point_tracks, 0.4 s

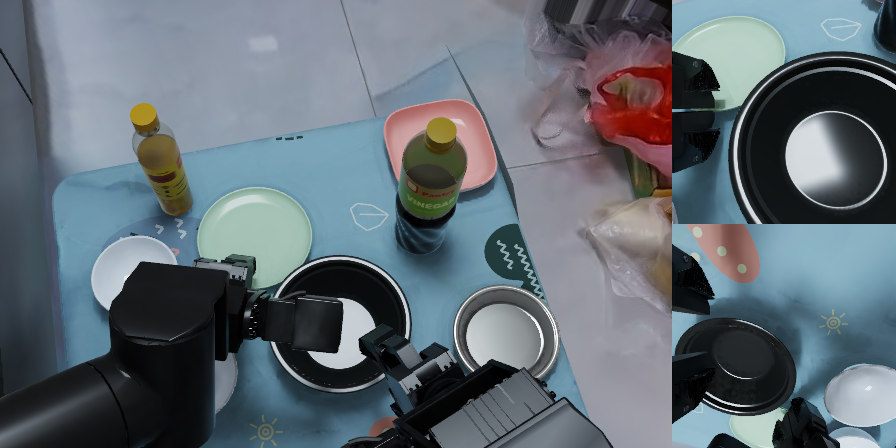R 52 153 840, -26 2 97, -47 -88 -11, 34. L -108 73 953, 5 -2 100, -12 99 3, 3. Camera 921, 0 -42 -91
0: (430.0, 396.2, 0.724)
1: (399.0, 397.0, 0.843)
2: (374.3, 351.4, 0.837)
10: (222.4, 299.0, 0.833)
11: (241.3, 297.1, 0.953)
12: (243.5, 277.6, 0.952)

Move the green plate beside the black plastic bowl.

0: (423.8, 397.0, 0.747)
1: (394.5, 397.8, 0.866)
2: (370.2, 353.1, 0.860)
10: (222.7, 303.7, 0.832)
11: (241.7, 300.7, 0.952)
12: (243.7, 283.5, 0.952)
